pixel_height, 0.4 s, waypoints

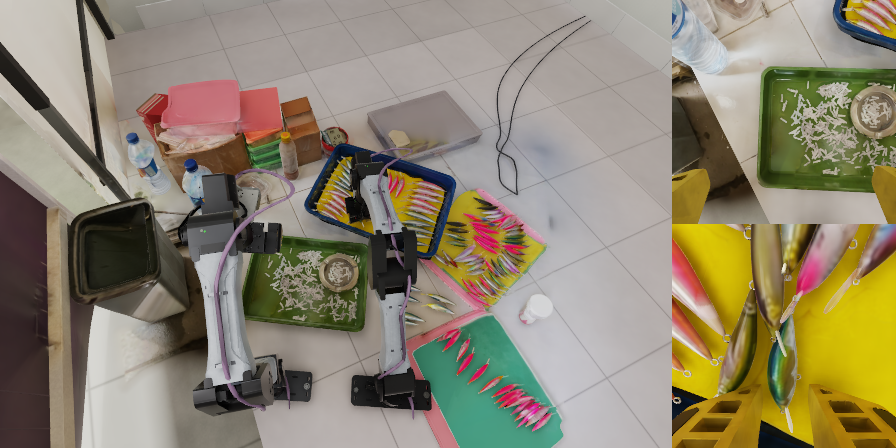R 88 917 546, -1 100 7, 99 0 14, 27. L -182 686 364, 1 89 45, 100 1 -5, 94. Camera 994, 1 87 50, 100 -1 0

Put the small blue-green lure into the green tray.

R362217079503500500495 L250236308500500500501
